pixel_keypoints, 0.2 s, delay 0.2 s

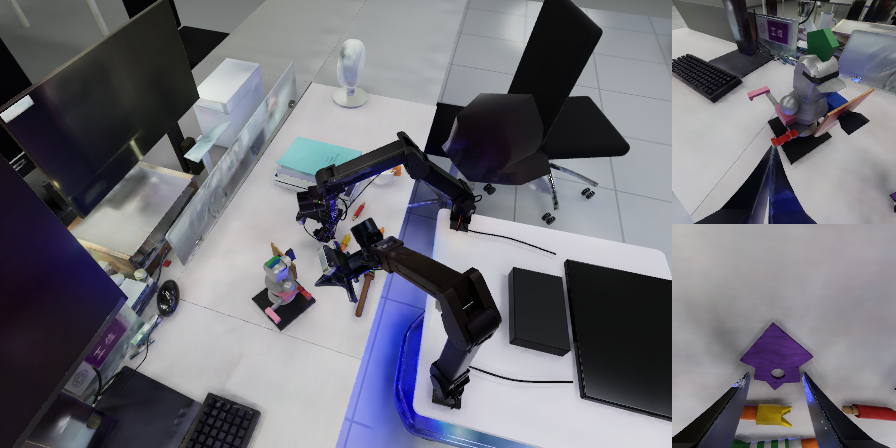R -19 32 1257, 2 62 78, 29 -76 59, 57. L -43 154 979, -85 47 26, -24 -77 60, 0. Camera 1023, 0 -62 -79

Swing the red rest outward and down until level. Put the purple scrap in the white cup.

R492480506491527508497504503 L523558501483584501484594501
